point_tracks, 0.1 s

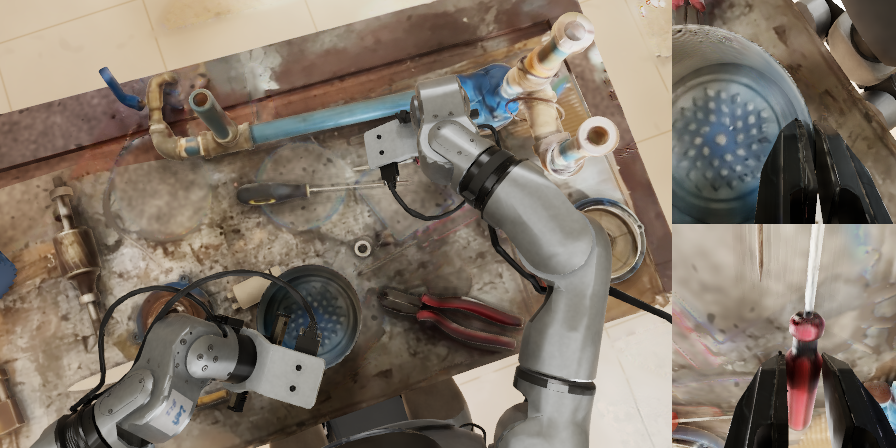R 138 -91 757, 18 17 97, -16 -97 20, 19. L -40 167 650, 56 31 77, -27 95 -18, 5. Camera 761, 0 -20 -98
0: (439.5, 125.5, 0.641)
1: (442.1, 169.8, 0.754)
2: (436.5, 142.6, 0.761)
10: (226.5, 356.4, 0.557)
11: (297.7, 380.8, 0.647)
12: (303.8, 358.9, 0.652)

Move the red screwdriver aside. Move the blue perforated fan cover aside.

0: (439.7, 123.9, 0.646)
1: (441.5, 161.3, 0.760)
2: (438.7, 147.2, 0.764)
10: (240.3, 359.8, 0.567)
11: (307.5, 386.6, 0.655)
12: (313.1, 369.7, 0.659)
